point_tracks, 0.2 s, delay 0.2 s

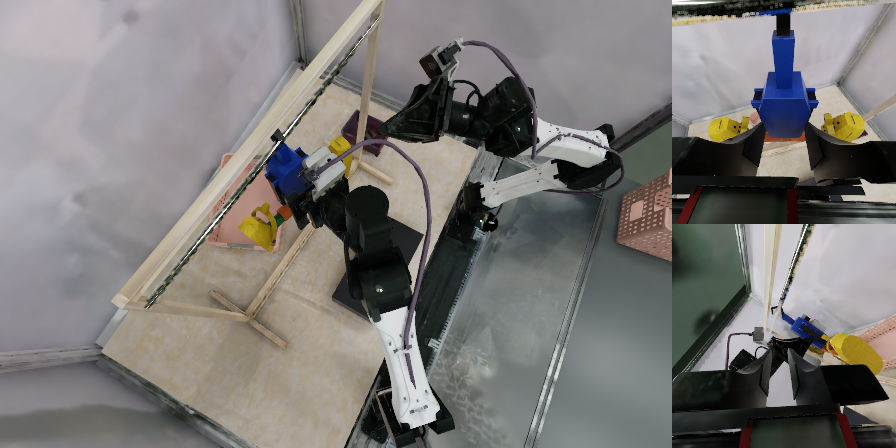R 93 -169 571, -94 -10 -32, -30 -13 94, 28. L -66 -71 617, -68 -63 38, 73 -65 22, 62. Camera 1007, 0 -31 -95
0: (449.1, 137.7, 0.609)
1: (396.9, 122.6, 0.549)
2: (384.1, 126.8, 0.593)
10: (344.8, 226.7, 0.571)
11: (316.4, 171.8, 0.626)
12: (283.1, 199.6, 0.608)

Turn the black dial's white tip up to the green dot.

0: (449.7, 137.2, 0.608)
1: (398.0, 122.1, 0.547)
2: (384.7, 126.3, 0.592)
10: (346.1, 226.6, 0.570)
11: (307.8, 179.1, 0.619)
12: (291.3, 193.8, 0.610)
